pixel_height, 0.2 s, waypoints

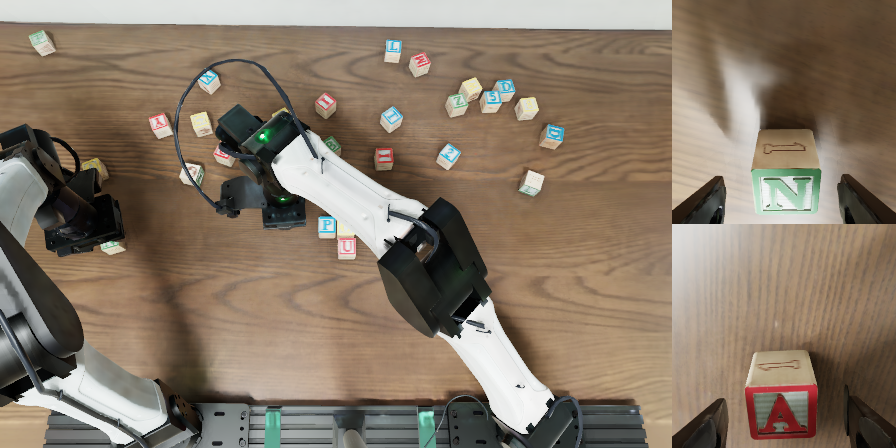R -76 751 281, -5 100 1, -11 -2 99, 54. L -369 751 227, 1 100 -3, 95 0 32, 53. Camera 787, 2 95 32, 100 -2 0

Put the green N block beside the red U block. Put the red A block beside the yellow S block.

R284219018497496501496 L110243024501499501496
